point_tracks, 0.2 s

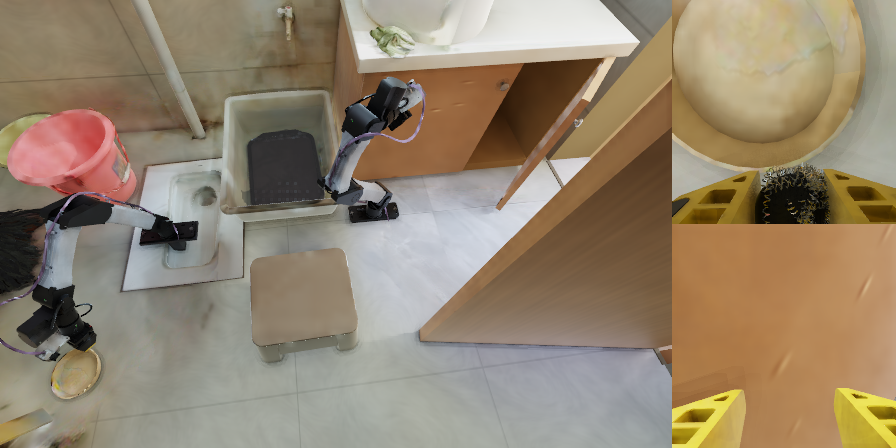R 190 -365 1010, 44 -51 74, 61 77 18, 46. L -801 378 1058, -15 77 62, -91 -36 22, 32. Camera 1164, 2 -50 -86
0: (386.1, 113.5, 0.922)
1: (392.8, 93.6, 1.005)
2: (405.4, 112.0, 1.016)
10: (68.7, 321.8, 0.983)
11: (75.7, 340.4, 1.064)
12: (88.0, 347.6, 1.053)

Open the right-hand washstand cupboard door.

0: (382.6, 117.2, 0.919)
1: (388.4, 96.4, 1.002)
2: (401.7, 113.6, 1.013)
10: (61.1, 325.4, 0.957)
11: (65.0, 348.3, 1.026)
12: (76.9, 354.7, 1.017)
